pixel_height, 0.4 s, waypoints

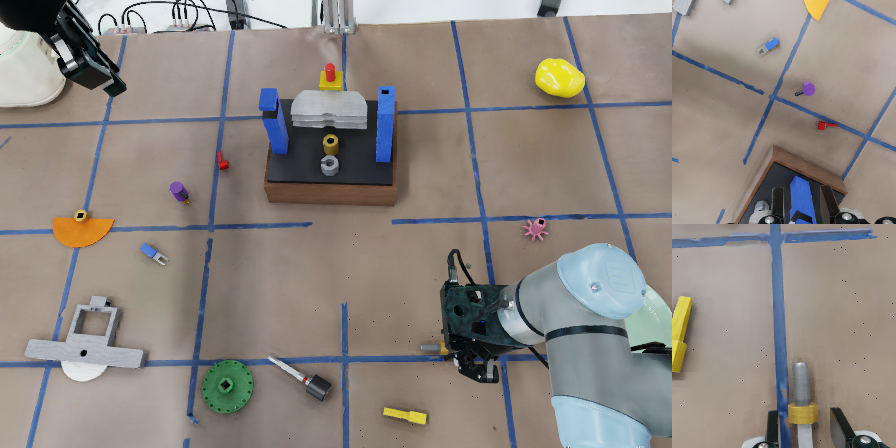R 136 766 153, -34 94 -1, -1 0 100, 37. L -288 439 402, 14 99 7, -44 0 90, 28. Camera 802, -5 91 42, 100 5 0

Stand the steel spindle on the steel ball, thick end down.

R446346022500500500501 L109076363500500500499
